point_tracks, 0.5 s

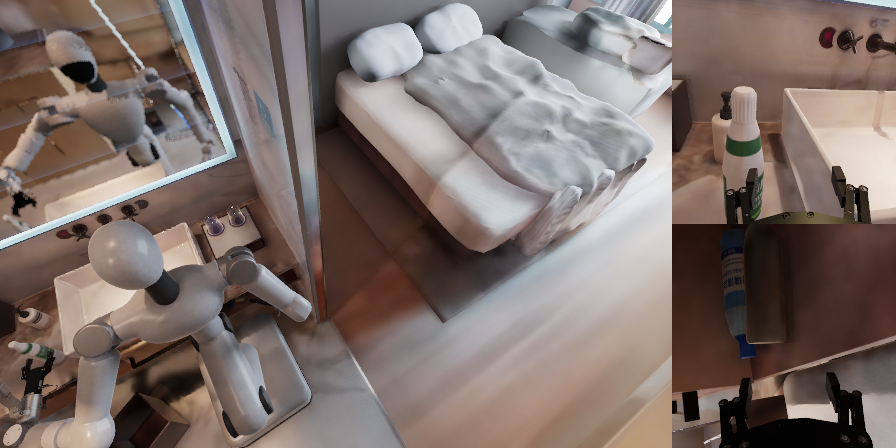R -418 414 1726, -83 4 55, 54 30 79, 70. L -1123 511 1222, -33 -75 57, 93 -36 7, 70. Camera 1730, 0 -55 -84
0: (274.2, 303.7, 1.659)
1: (251.6, 300.5, 1.690)
2: (263.9, 302.4, 1.761)
10: (33.1, 392.3, 1.154)
11: (51.2, 354.5, 1.225)
12: (27.4, 363.7, 1.219)

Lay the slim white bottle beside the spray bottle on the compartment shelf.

10: (40.6, 394.1, 1.210)
11: (50.8, 358.3, 1.279)
12: (25.1, 371.0, 1.254)
